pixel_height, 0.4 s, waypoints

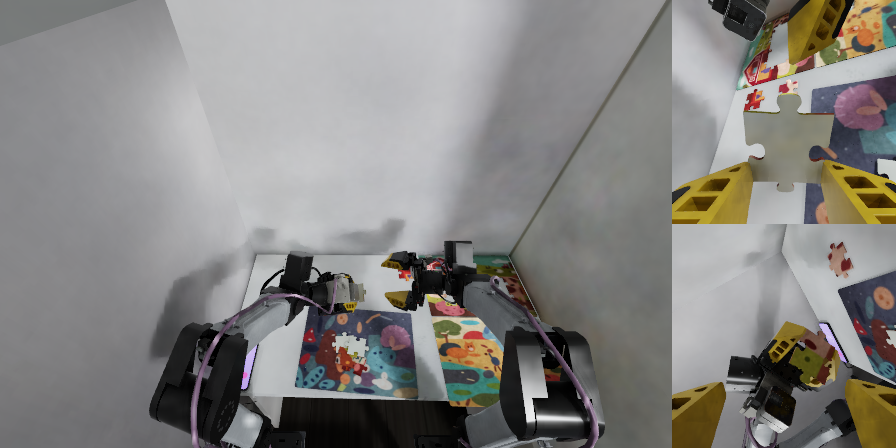R 115 633 427, -92 28 27, 13 87 -48, 81. L 23 685 419, 83 48 28, 7 41 -91, 44. Camera 821, -2 71 71, 100 3 0

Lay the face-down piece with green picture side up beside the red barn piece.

R376273217500496514501 L353268197570522476489
